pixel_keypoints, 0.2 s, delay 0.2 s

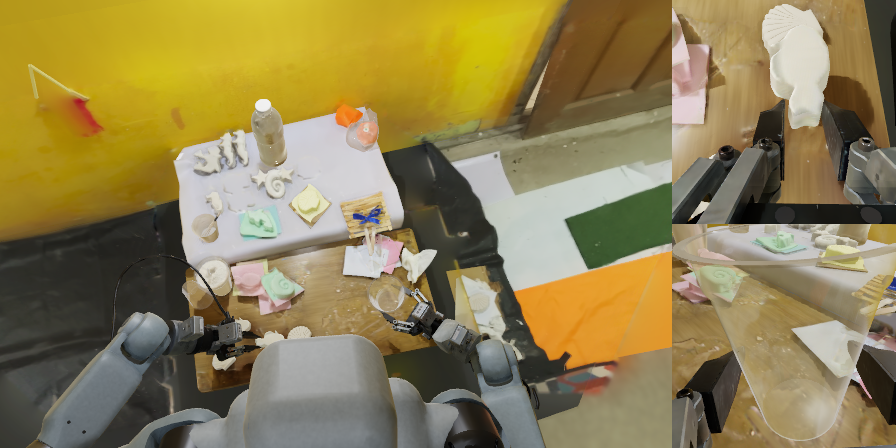R 128 187 1227, -75 -40 52, 56 -80 19, 69. L -195 296 1211, 69 21 69, 18 88 -45, 23. Camera 1285, 0 -42 -91

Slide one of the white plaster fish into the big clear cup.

R555631495520591511531569486 L410639443447646465444635456
